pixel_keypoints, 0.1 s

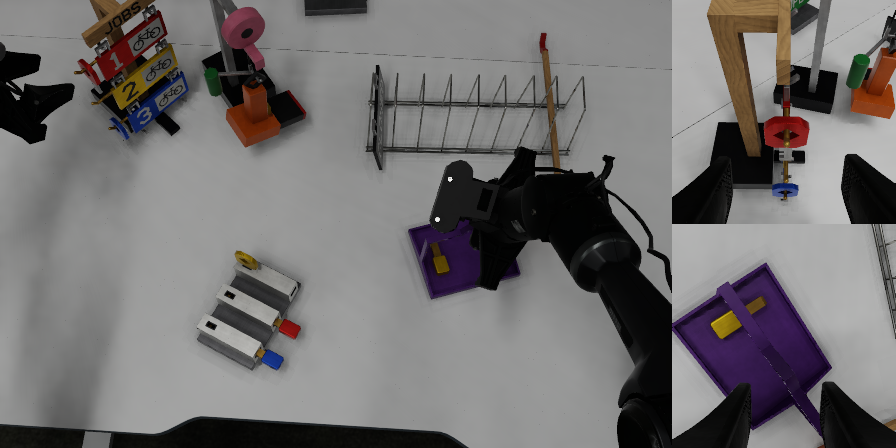R 180 -1 893, -13 8 99, 31 -94 12, 35. L -340 -171 861, 56 -34 76, 74 62 -26, 55. Camera 954, 0 -40 -92

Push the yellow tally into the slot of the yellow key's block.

R686518497636543500659480496 L128316500234312499192254501
